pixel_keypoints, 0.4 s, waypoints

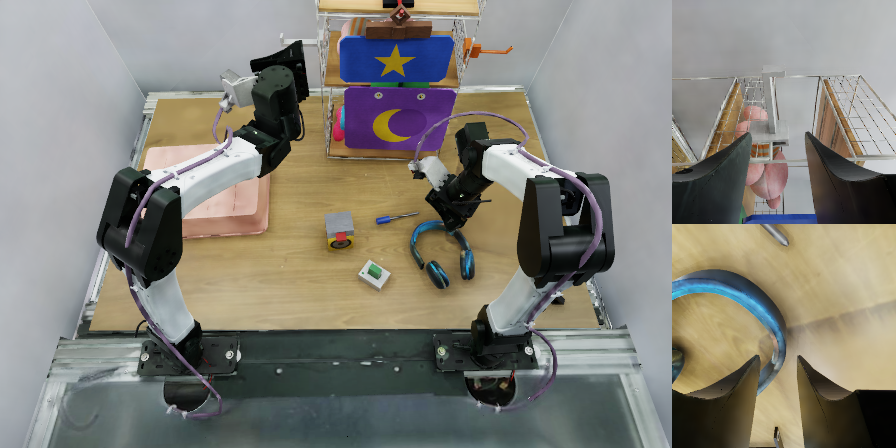R 269 -7 928, -22 39 90, 58 -69 44, 31. L -80 -335 801, -13 -86 49, -3 -49 -87, 46. Camera 861, -2 -49 -87

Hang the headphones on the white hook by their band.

R639472526607513525616494521 L466316503460233507462272500
